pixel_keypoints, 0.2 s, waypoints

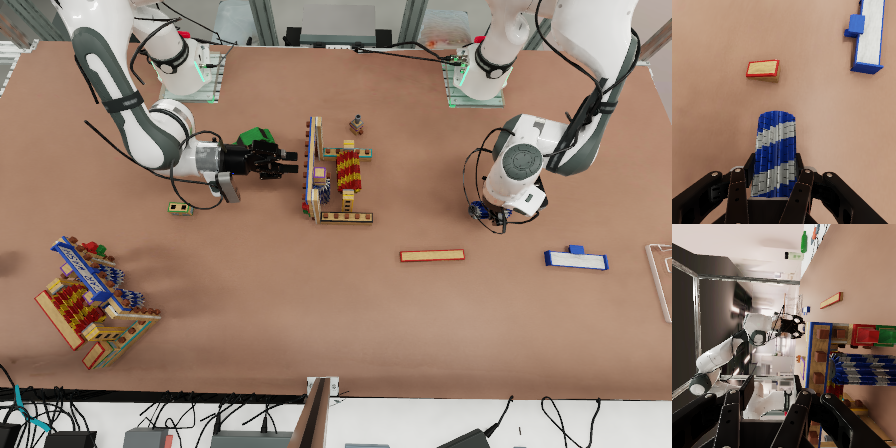R -104 -153 787, 100 3 7, -8 36 93, 53. L 459 -44 939, 29 22 93, 12 96 -26, 53. Camera 935, 0 -32 -95

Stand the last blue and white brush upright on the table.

R406371428460365448456397456 L668449490653478501650462490
